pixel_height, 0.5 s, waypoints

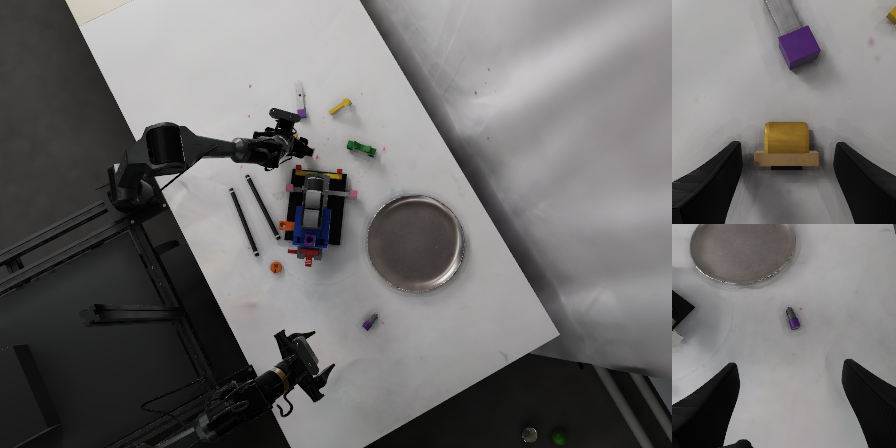R -36 1232 -87, 58 73 37, 53 0 -85, 77. L -126 1426 469, 14 89 43, 95 0 -31, 67. Camera 1442, 0 99 16, 100 0 0

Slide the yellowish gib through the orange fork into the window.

R317353192496501505501 L290140016500499499465
